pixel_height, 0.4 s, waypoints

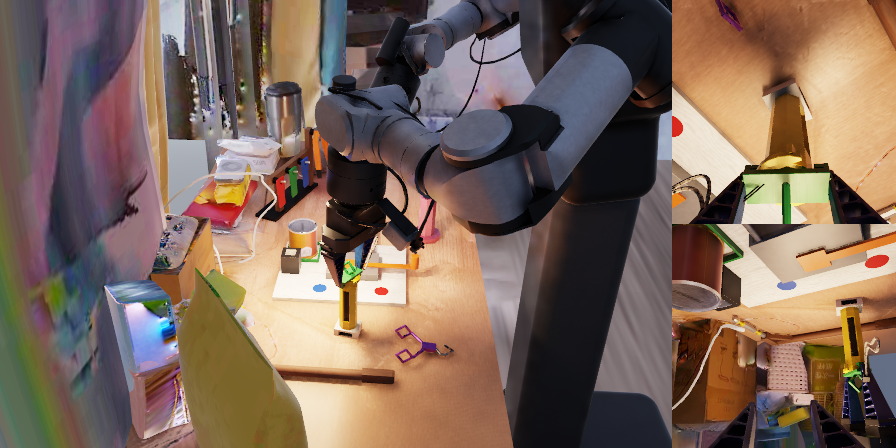R 34 589 1181, -38 67 -64, 86 0 -51, 33. L 19 644 937, -1 100 1, -64 0 -77, 48. Camera 759, 0 51 86, 100 0 0

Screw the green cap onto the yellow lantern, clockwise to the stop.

R355176170500500500501 L349277113499565500457
